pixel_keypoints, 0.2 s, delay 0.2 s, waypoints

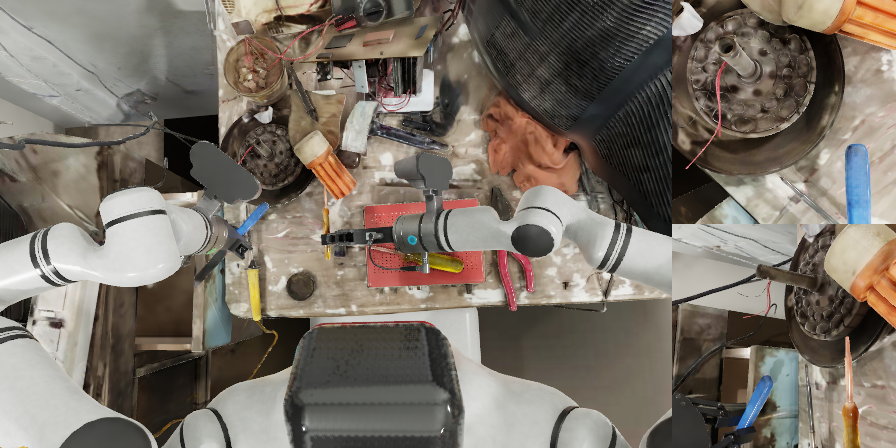R -9 26 747, -77 8 64, 64 3 77, 9. L -166 19 759, 6 5 100, 74 67 -8, 15. Camera 855, -13 -12 -98

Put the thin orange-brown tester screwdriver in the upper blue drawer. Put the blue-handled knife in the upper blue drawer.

R496542573429542531435543525 L317542516346547516335543511
